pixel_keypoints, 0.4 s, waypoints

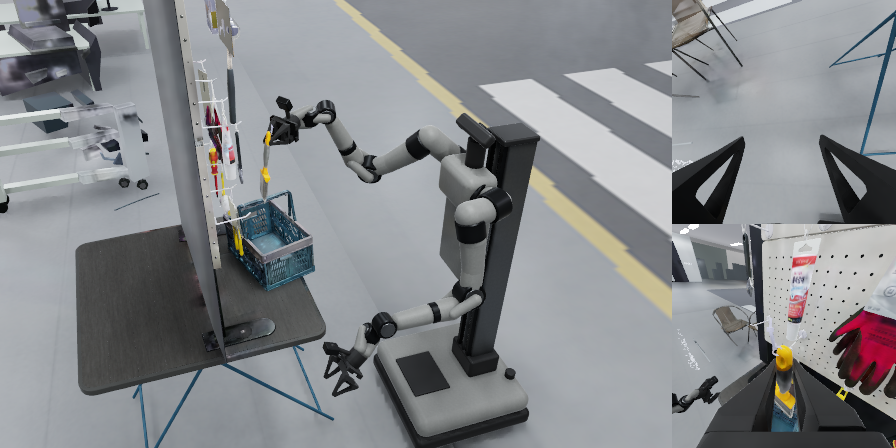R -209 -257 1831, -53 56 -64, -85 -36 38, 19. L -14 487 1799, -66 74 7, -28 -34 90, 90. Base. Camera 1311, 0 -83 -56

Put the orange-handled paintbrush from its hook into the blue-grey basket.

R452331552439358552434355546 L522695500491724498501753502 B500500500
